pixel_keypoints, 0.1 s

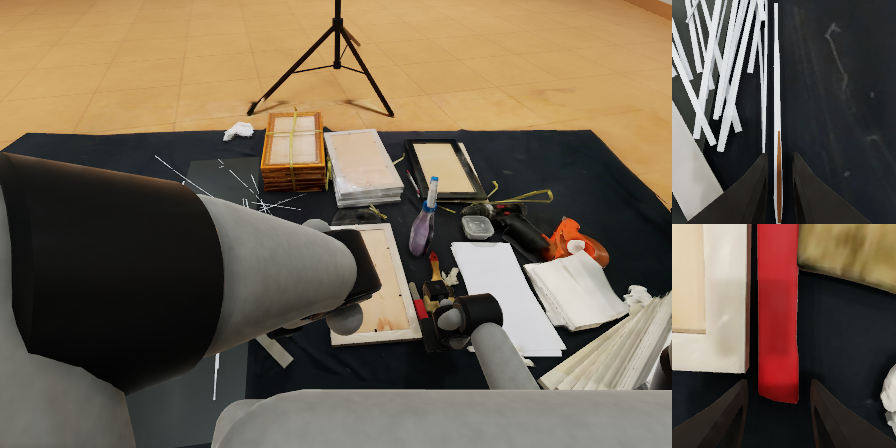R 225 263 759, -5 47 88, 99 -9 11, 38. L -157 210 810, -17 18 97, 96 -18 20, 16. Base. Camera 749, 1 -70 -71

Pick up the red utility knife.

R616659504584677503611671504 L435635501445625502428631500 B500500500
